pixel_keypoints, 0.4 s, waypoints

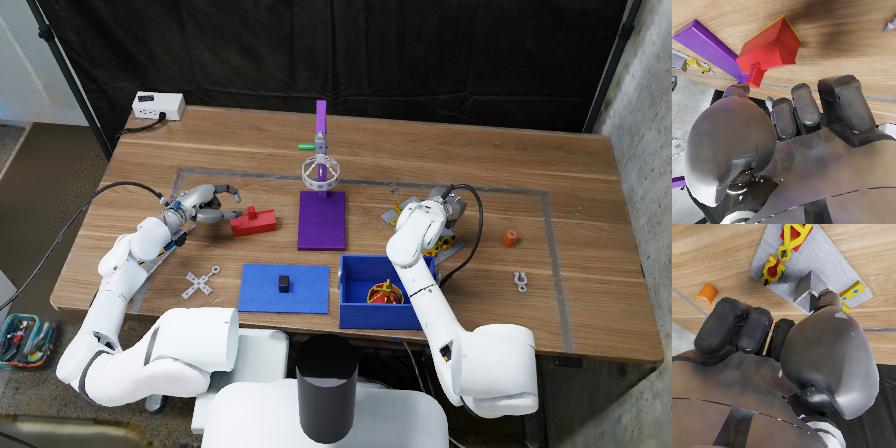R 237 -16 1511, -18 30 94, -79 52 -32, 56, tips 5 -128 241, 9 -198 245, 17 -136 140, 37 -141 133, 51 -143 120. L -248 -42 1503, 74 26 62, -20 -79 57, 32, tips -38 143 238, -36 182 239, -8 145 143, 13 145 141, 30 153 122. Camera 1292, 1 -59 -81

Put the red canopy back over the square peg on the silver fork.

R612464504607478504582501501t500499500i500500500 L375462516414467517417494514t500500500i500500500r500500500
